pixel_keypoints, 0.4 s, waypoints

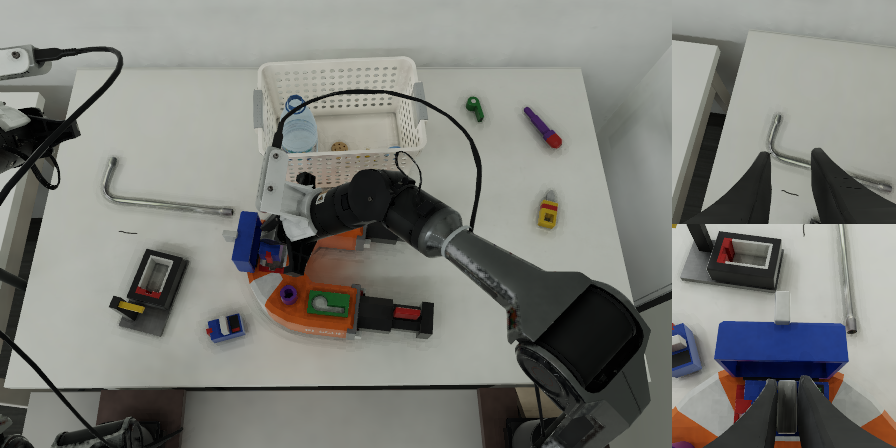R -92 15 768, -66 20 72, 12 -92 37, 10. L -363 -113 641, -13 -31 94, 98 -16 8, 21. Camera 856, 1 -39 -92

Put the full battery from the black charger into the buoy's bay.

R490491501436528503438509498 L153386501218355501180363500
